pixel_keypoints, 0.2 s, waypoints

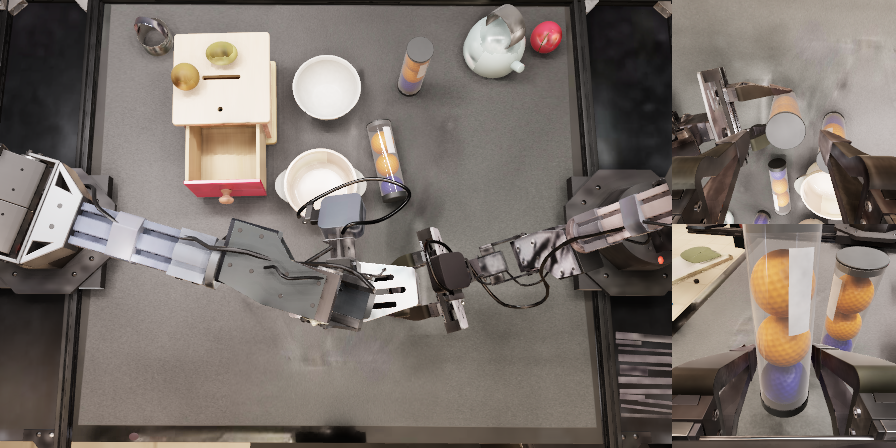R 72 110 851, -90 31 32, -26 -94 20, 41. L 44 98 733, 27 12 96, -96 13 25, 61. Camera 943, 0 -18 -98

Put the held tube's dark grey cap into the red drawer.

R625575500550619505546600495 L514611532507614526563605529
